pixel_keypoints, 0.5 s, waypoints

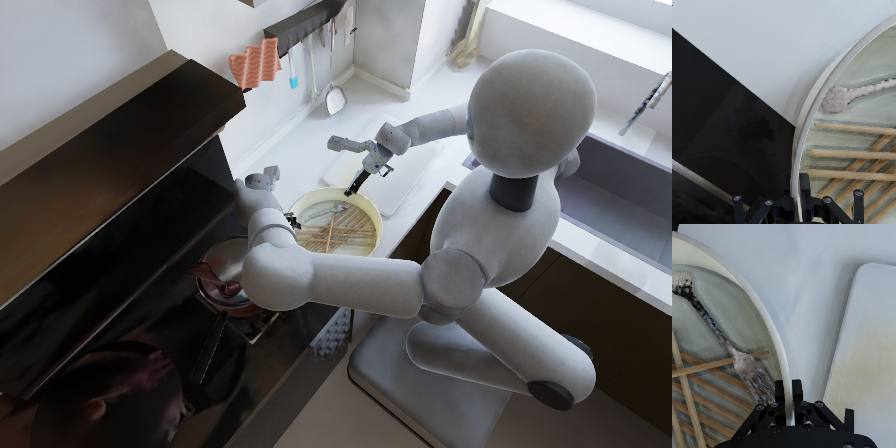R 39 -102 1289, -45 49 74, 32 -69 65, 6. L -146 20 1213, 16 36 92, 98 -18 -9, 4. Camera 1105, 0 -54 -84

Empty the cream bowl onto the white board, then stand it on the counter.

R534402477513438481514433476 L441471473454493476449495476
